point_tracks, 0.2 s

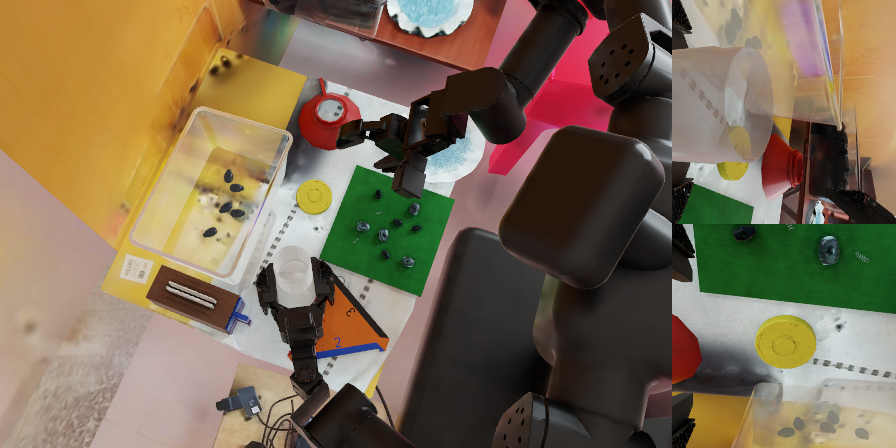R 36 -129 1334, -58 20 79, -79 -36 -49, 82. L -85 70 1320, -15 -85 50, 99 -14 5, 71. Camera 1317, 0 -31 -95
0: (394.1, 140.0, 1.239)
1: (374.5, 168.6, 1.359)
2: (333.8, 147.5, 1.309)
10: (299.7, 317.2, 1.260)
11: (315.3, 256.6, 1.322)
12: (268.8, 263.5, 1.318)

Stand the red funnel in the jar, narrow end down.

0: (400.1, 134.2, 1.245)
1: (374.5, 165.8, 1.360)
2: (337.9, 136.8, 1.310)
10: (299.8, 317.2, 1.260)
11: (304.8, 258.3, 1.321)
12: (279.6, 262.0, 1.318)
